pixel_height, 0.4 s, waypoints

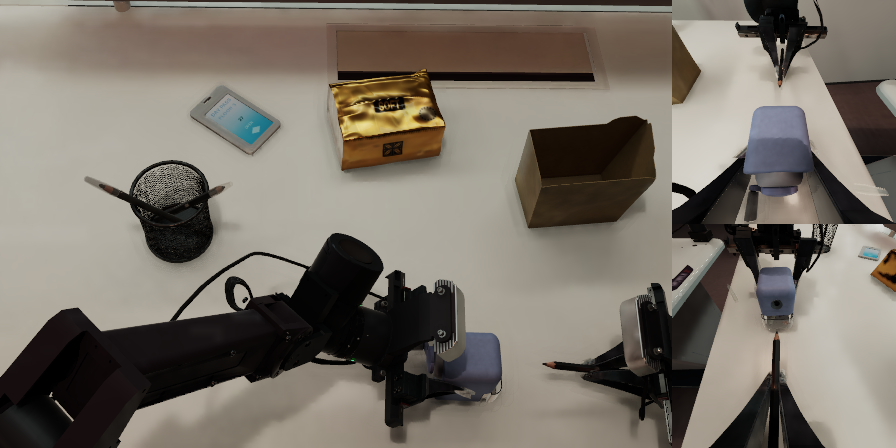R 311 817 289, -82 57 5, 7 1 100, 6. L 155 817 297, 87 49 -6, -6 -2 -100, 57. Camera 866, 3 87 50, 100 -3 0

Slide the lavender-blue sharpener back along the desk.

R595371048500500500494 L446360054501500500488
